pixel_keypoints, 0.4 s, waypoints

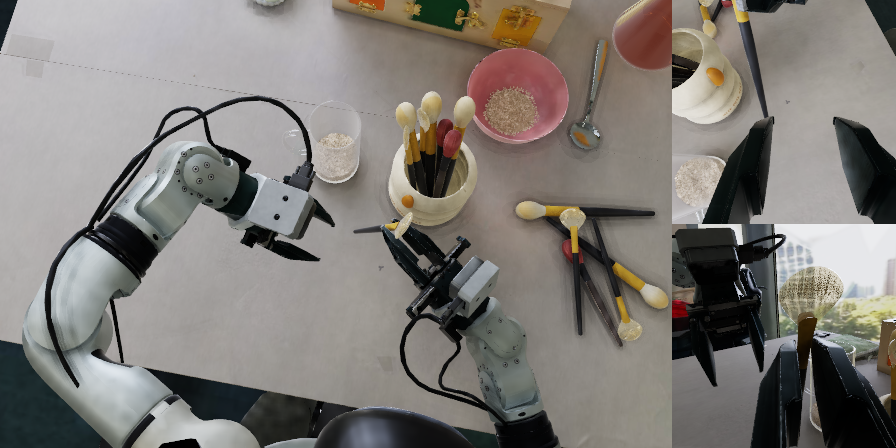R 64 8 760, -69 -72 -11, 68 -69 25, 8. L -20 16 791, 74 41 54, -40 91 -13, 39. Camera 908, 0 -25 -97

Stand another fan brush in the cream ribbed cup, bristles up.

R669525366588395439602384440 L359525553461561530460492529
